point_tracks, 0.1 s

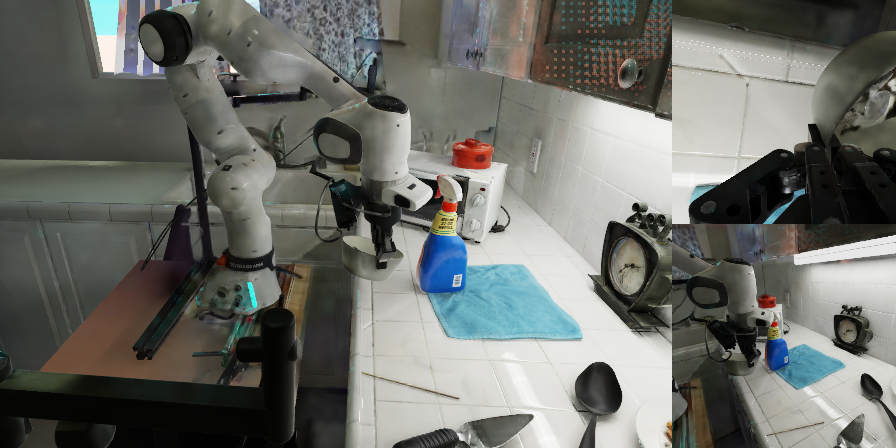R 97 82 902, 3 84 55, -14 -54 83, 6. Camera 741, 0 -92 -39
0: (383.0, 214.6, 0.836)
1: (382.9, 266.1, 0.891)
2: (380.1, 258.6, 0.913)

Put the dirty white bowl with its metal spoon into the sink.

0: (373.5, 207.8, 0.882)
1: (376.5, 255.7, 0.941)
2: (374.3, 250.4, 0.957)
